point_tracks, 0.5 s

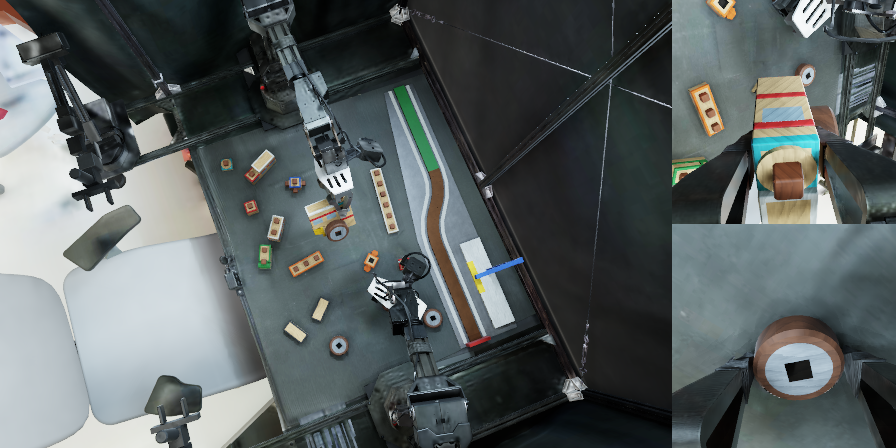R 148 214 1320, 0 20 98, 86 49 -10, 51. L 8 -36 1083, 23 69 68, 30 62 -73, 31. Camera 1349, 1 -20 -98
0: (396.2, 300.7, 1.203)
1: (379.3, 296.2, 1.324)
2: (402.1, 309.5, 1.317)
10: (326.2, 166.4, 1.001)
11: (343.0, 214.9, 1.065)
12: (335.9, 201.3, 1.102)

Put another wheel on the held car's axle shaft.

0: (394.5, 295.7, 1.118)
1: (381.4, 287.7, 1.238)
2: (392.4, 292.1, 1.239)
10: (326.9, 168.7, 1.010)
11: (338.4, 214.1, 1.082)
12: (339.0, 208.1, 1.097)
